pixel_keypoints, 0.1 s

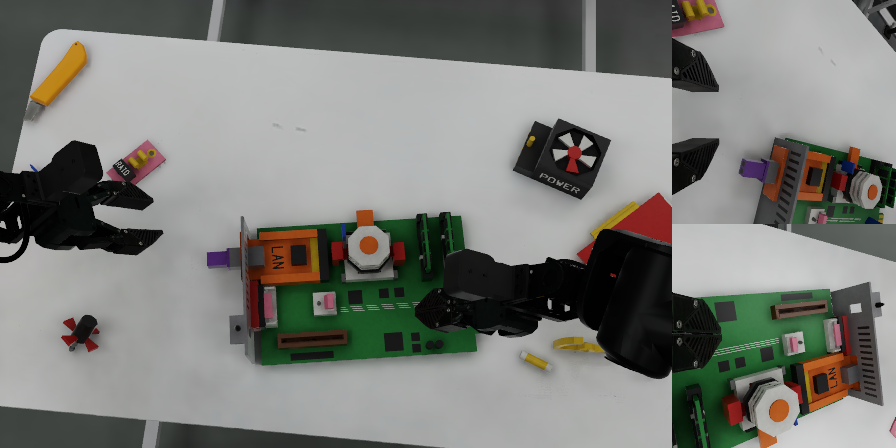R 122 117 1088, -57 20 80, 10 -95 31, 0. L -261 -6 1135, 60 7 80, 33 89 -32, 43. Camera 1158, 0 -31 -95

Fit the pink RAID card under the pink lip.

R657615500 L232468501311505503295442503
